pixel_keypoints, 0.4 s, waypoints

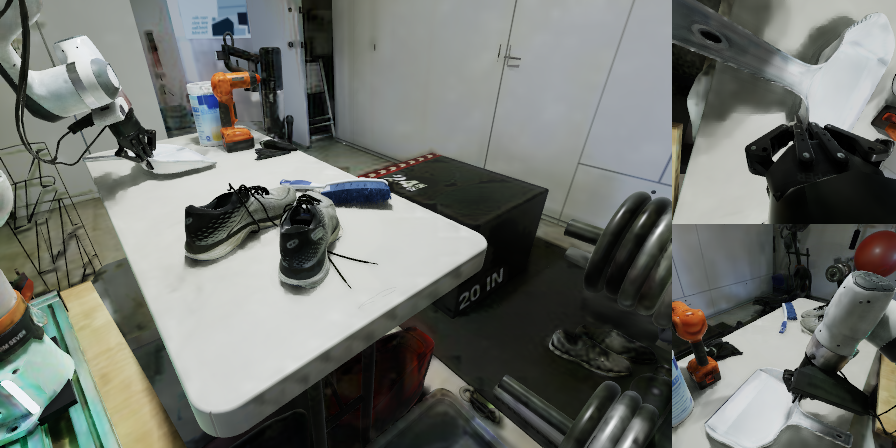R -542 -173 1021, 16 70 70, 42 -69 59, 8. Camera 403, -3 -86 -51

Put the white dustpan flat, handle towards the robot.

R294364508315419512320414507
